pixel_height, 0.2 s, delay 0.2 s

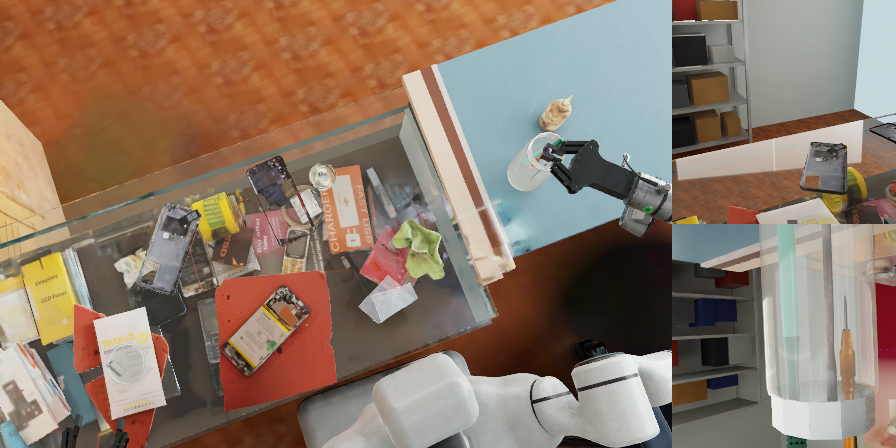R 337 1064 331, -91 0 41, -41 0 -91, 10. L -370 1135 -90, 7 34 94, 100 0 -8, 62. Camera 1252, 0 98 20, 100 0 0

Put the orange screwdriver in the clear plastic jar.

R546155175500500500490 L099425117500500500501
